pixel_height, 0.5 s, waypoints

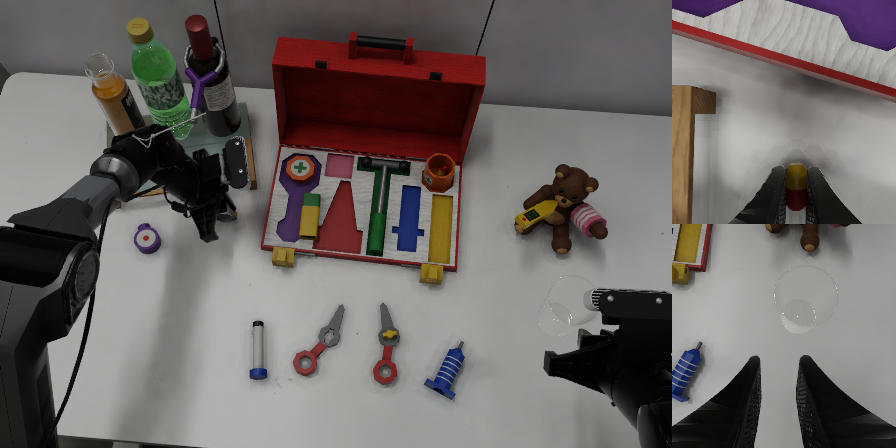R 286 727 199, 2 81 59, 100 0 -3, 18. L -167 931 457, 33 94 5, 17 -1 -99, 10. Camera 954, 0 91 42, 100 0 0

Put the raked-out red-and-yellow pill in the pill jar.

R594340227500500500499 L287195078516462497490
